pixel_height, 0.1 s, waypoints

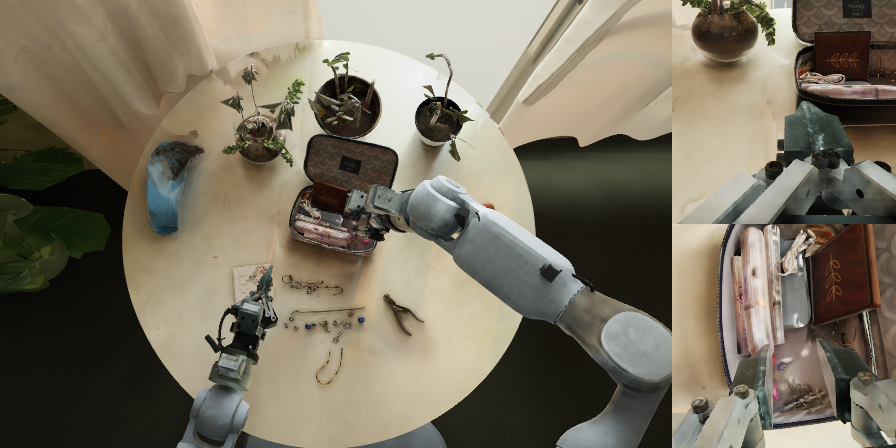R 38 1256 266, -43 90 12, 23 -2 97, 31. L -131 1255 169, 26 27 93, 96 1 -27, 0. Camera 1353, 0 98 20, 100 0 0

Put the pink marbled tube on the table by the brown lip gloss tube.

R336225095500500500501 L271268097500500500500
